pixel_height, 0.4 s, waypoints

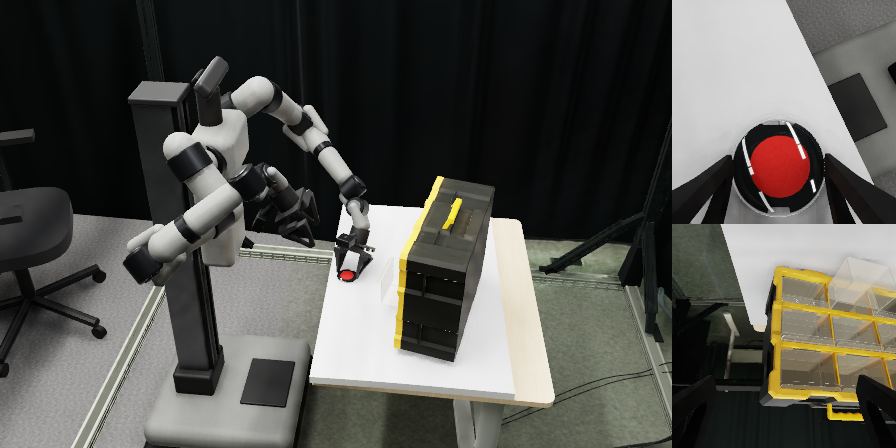R -54 912 1300, 58 81 -7, 10 1 99, 89. L 35 1239 1563, -28 81 -51, -87 0 49, 59. Camera 1256, 0 56 83, 100 0 0

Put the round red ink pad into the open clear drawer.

R313232344500500500499 L348270027503514492494
